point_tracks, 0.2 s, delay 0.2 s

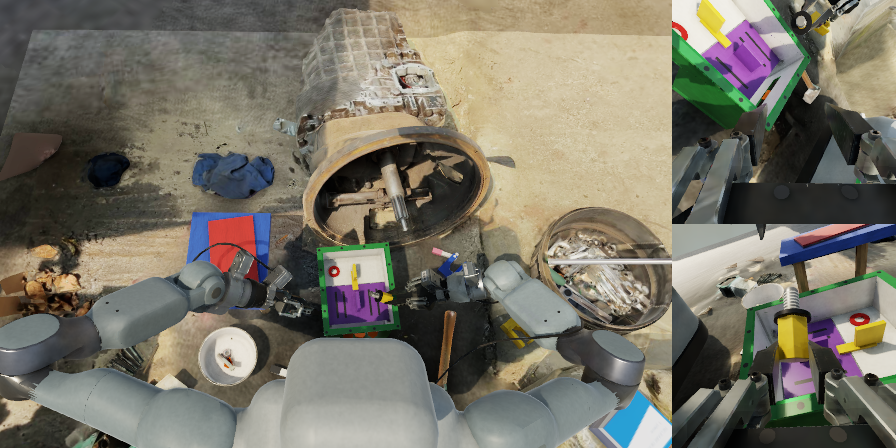R 137 194 1388, -93 19 30, 1 -83 55, 24. L -59 206 1303, 78 27 57, 50 29 -82, 49. Camera 1583, -1 -38 -93
0: (433.9, 291.2, 1.351)
1: (388.7, 305.9, 1.376)
2: (388.0, 290.6, 1.400)
10: (270.5, 298.7, 1.235)
11: (318.7, 314.0, 1.275)
12: (305.7, 302.1, 1.332)

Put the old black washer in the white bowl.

0: (425.9, 293.9, 1.352)
1: (380.3, 303.9, 1.379)
2: (380.0, 296.8, 1.390)
10: (270.5, 299.4, 1.236)
11: (318.7, 314.8, 1.275)
12: (305.6, 302.8, 1.333)
